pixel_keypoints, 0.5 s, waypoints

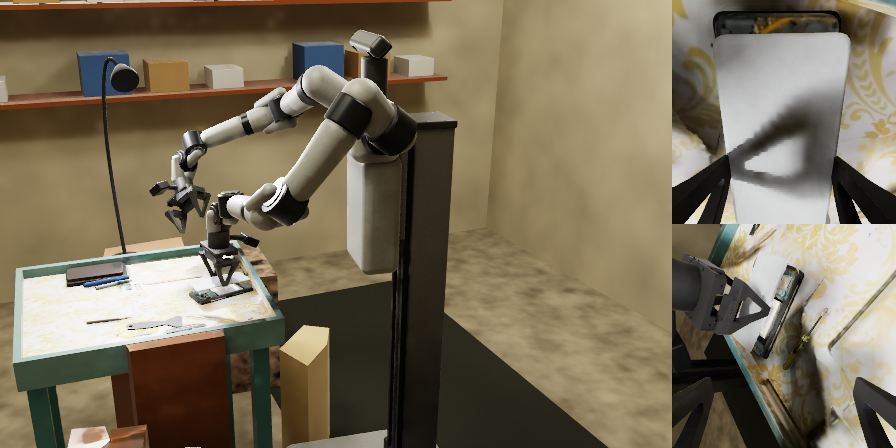R -403 -6 1959, 28 85 -45, -70 50 50, 87. L -306 141 1844, -4 95 32, 56 28 -78, 63. Base. Camera 812, 0 -94 -34

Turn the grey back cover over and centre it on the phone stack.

R349444500369481499344512501 L382522504390592506378578502 B500500500
